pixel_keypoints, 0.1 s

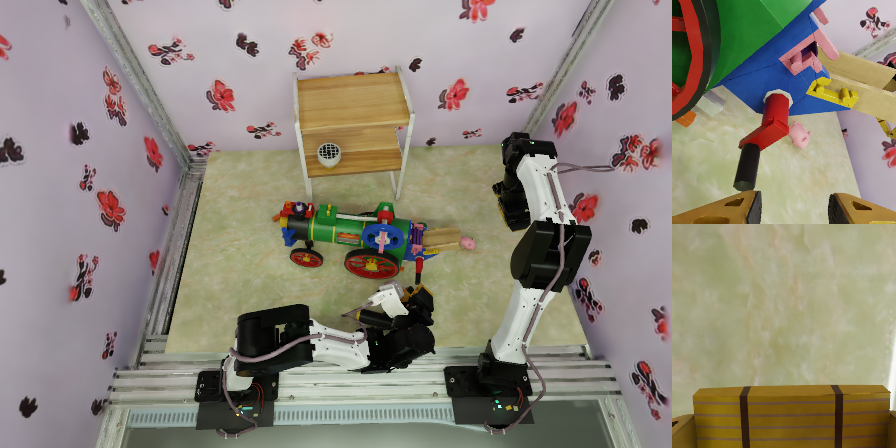R 467 -29 966, 28 51 81, 9 83 -55, 75. L 194 159 869, 38 -67 64, 63 -33 -71, 31. Camera 961, -2 -53 -85

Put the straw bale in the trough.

R667449444656477440669501460 L567662500587596503573601497
